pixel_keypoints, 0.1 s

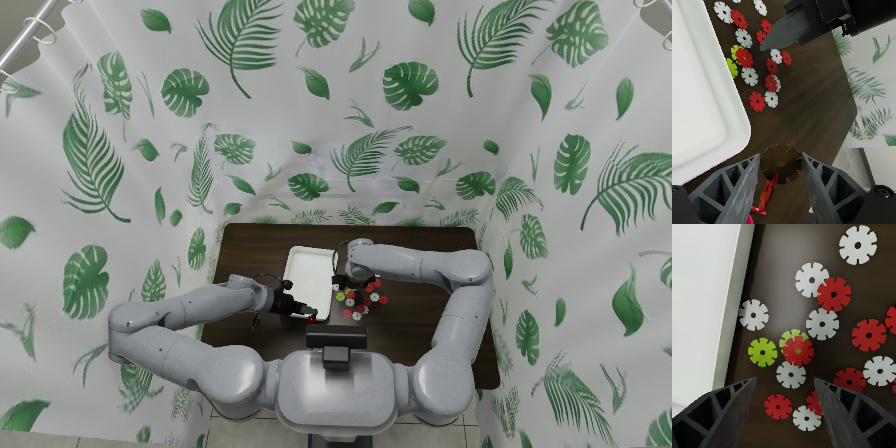R 48 222 1326, -10 50 86, 99 -3 13, 41. L -76 284 1238, 81 32 48, 52 -5 -85, 31. Camera 1320, -1 -52 -85

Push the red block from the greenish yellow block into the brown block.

R519579511507600511522598509 L443620500479634503474631497
